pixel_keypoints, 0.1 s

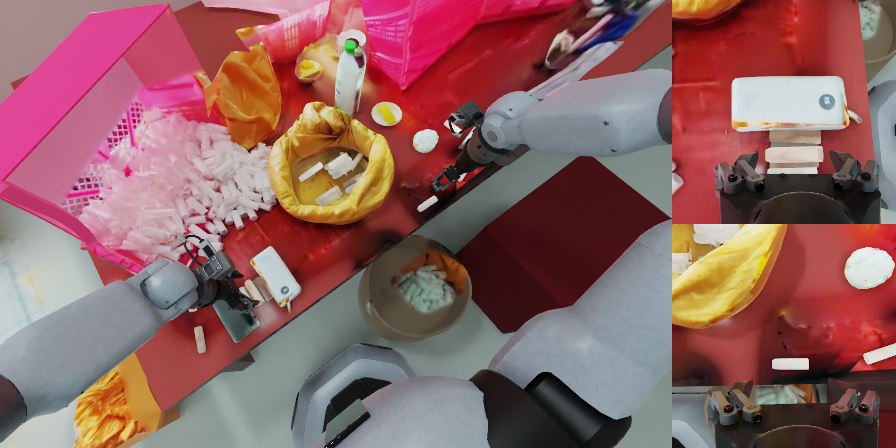R 280 -105 861, -10 25 96, 82 -53 22, 85. L -220 167 844, 25 19 95, 60 74 -31, 81. Camera 907, 0 -39 -92

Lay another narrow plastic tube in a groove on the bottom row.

R628411500591456499622424501 L380613492412641494396594492
